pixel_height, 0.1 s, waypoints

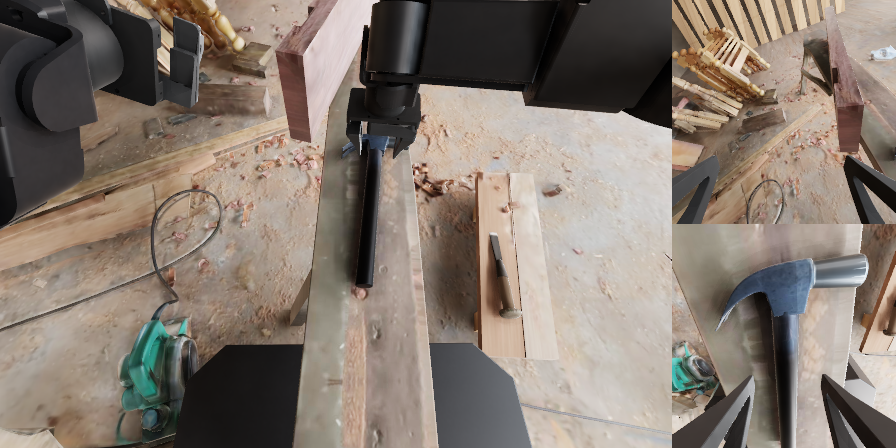R 69 373 357, 1 100 -1, 99 -1 -13, 55. L -189 158 315, 3 32 95, 94 30 -14, 99. Base. Camera 442, 0 87 50, 100 0 0

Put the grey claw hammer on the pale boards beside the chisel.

R375158045504500500501 L143025285500500500500 B500500500
